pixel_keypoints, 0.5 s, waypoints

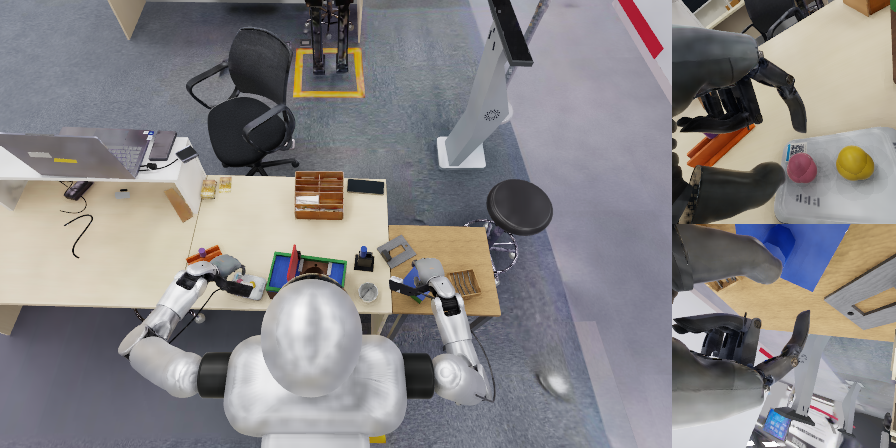R 284 175 1380, 1 34 94, -13 -93 34, 36, tips 47 121 108, 42 166 117, 15 109 55, -1 115 59, -24 114 57. L -356 199 1399, 4 55 83, -52 72 -46, 34, tips 42 -119 94, 44 -150 129, 17 -105 64, 1 -110 63, -23 -110 63. Camera 1402, 0 -48 -88

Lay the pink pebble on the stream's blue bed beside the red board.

R585561500580586499577559501t500501499i500499500l500500500 L393560506396594504408572508t500500499i500501500r500500500l500500500
